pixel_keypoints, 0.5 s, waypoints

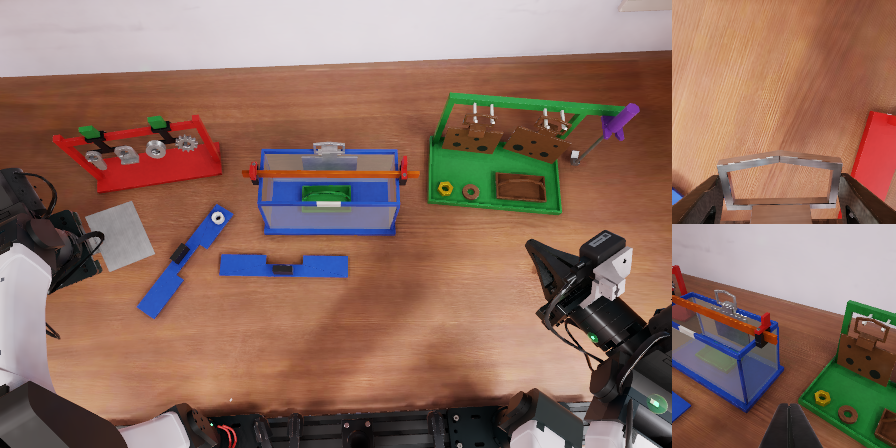R 261 32 569, -52 -70 49, 85 -50 18, 0. L -418 44 698, -30 8 95, -39 -92 -4, 54. Camera 797, 0 -35 -94

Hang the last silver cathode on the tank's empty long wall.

L301562381292496370290528378
